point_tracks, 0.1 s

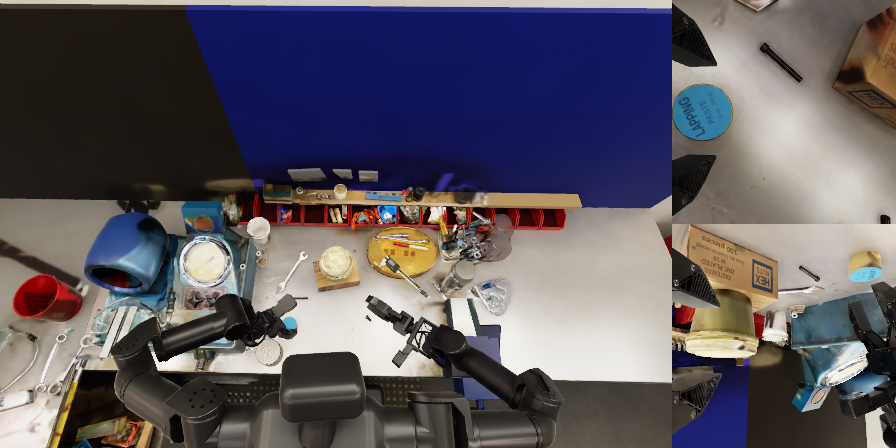R 116 273 1210, -79 -44 42, -14 -53 -83, 60. L -180 369 1307, 28 22 93, 62 70 -35, 79. Camera 1402, -1 -45 -89
0: (399.2, 321.4, 1.159)
1: (370.0, 306.0, 1.243)
2: (368.6, 298.1, 1.176)
10: (274.0, 323.4, 1.195)
11: (295.9, 332.6, 1.289)
12: (280.8, 311.5, 1.325)

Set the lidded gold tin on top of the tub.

0: (399.2, 321.4, 1.159)
1: (370.0, 306.0, 1.243)
2: (368.6, 298.0, 1.176)
10: (274.6, 324.4, 1.208)
11: (296.2, 333.6, 1.302)
12: (281.3, 312.7, 1.338)
